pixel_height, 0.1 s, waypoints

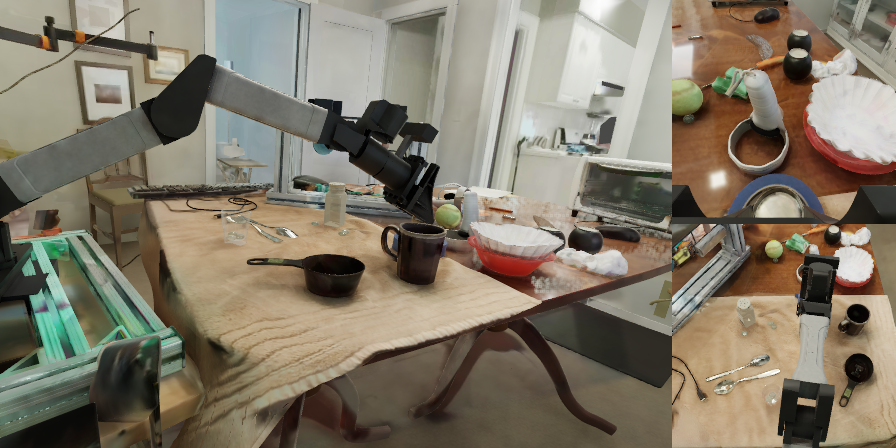R 185 160 728, 84 46 29, 32 1 -95, 43. Camera 232, 2 25 97, 100 -8 0

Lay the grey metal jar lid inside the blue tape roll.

R421223061500500499493
